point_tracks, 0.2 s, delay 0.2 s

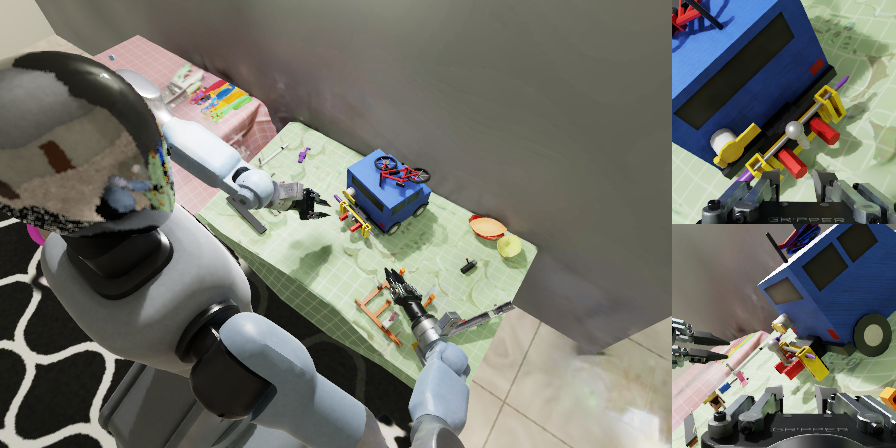R 155 134 1134, -39 -67 63, 76 15 63, 26. L -23 -41 1207, 62 15 77, -4 99 -16, 27. Camera 1122, 0 -55 -84
0: (411.3, 304.6, 1.059)
1: (384.5, 270.4, 1.119)
2: (395.3, 271.5, 1.148)
10: (301.7, 203.0, 1.114)
11: (328.2, 218.1, 1.203)
12: (328.9, 203.1, 1.210)

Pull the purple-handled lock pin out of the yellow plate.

0: (426.9, 313.4, 1.048)
1: (393.8, 284.6, 1.116)
2: (405.6, 282.0, 1.140)
10: (295.7, 186.1, 1.127)
11: (320.3, 204.6, 1.218)
12: (324.8, 190.5, 1.219)
